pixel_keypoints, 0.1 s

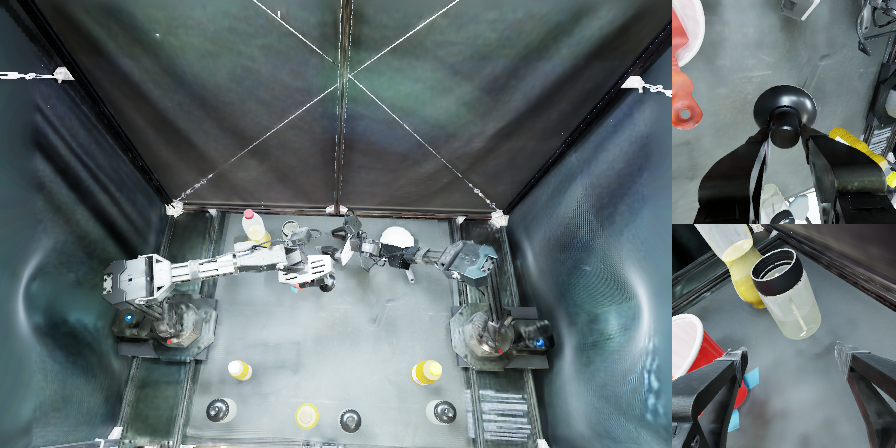R -44 57 1260, -90 -16 40, 41 -60 69, 67. L -37 163 1066, 42 36 83, 90 -25 -35, 22. Camera 1250, 2 -44 -90

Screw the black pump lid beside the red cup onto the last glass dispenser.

R516525519477535509486503508 L480554514496574522489575513
